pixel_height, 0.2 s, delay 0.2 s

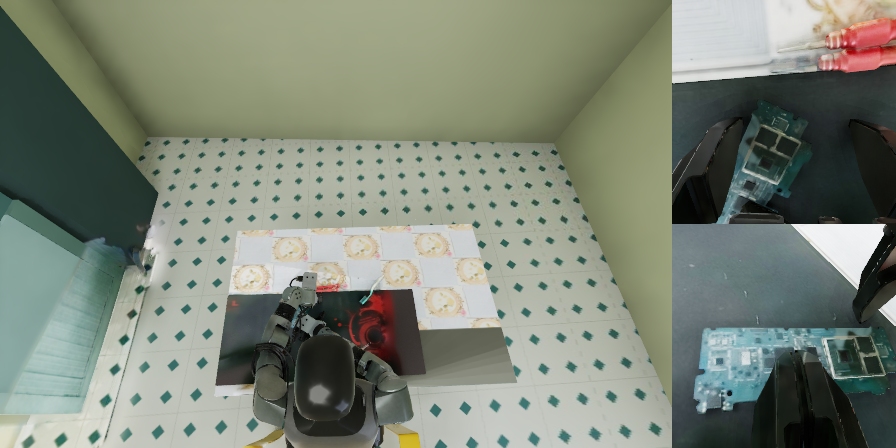R -123 1143 269, -65 51 57, 56 -18 81, 0. L -93 1142 330, 0 97 23, 100 1 -8, 63. Camera 1156, 0 87 50, 100 0 0

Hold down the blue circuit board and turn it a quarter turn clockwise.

R301318013500501501501 L314303014500520499501
